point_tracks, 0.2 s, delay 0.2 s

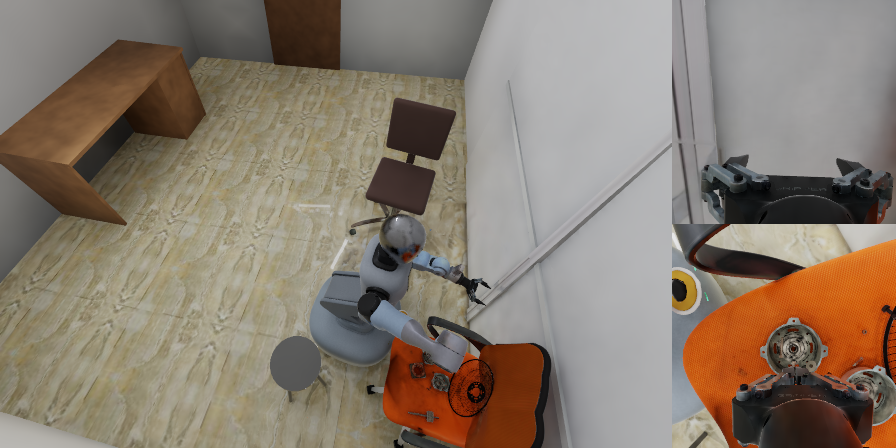R 474 677 1590, 2 52 85, 73 57 -37, 3. L 807 388 1660, 83 55 -9, -51 70 -49, 103. Camera 1760, 0 -56 -83
0: (435.7, 353.7, 1.488)
1: (427.8, 356.1, 1.595)
2: (431.6, 359.4, 1.586)
10: (469.0, 284.6, 1.670)
11: (485.5, 307.1, 1.629)
12: (491.8, 288.0, 1.690)

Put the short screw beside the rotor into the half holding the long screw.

0: (435.5, 353.9, 1.495)
1: (428.0, 356.4, 1.601)
2: (431.3, 359.3, 1.594)
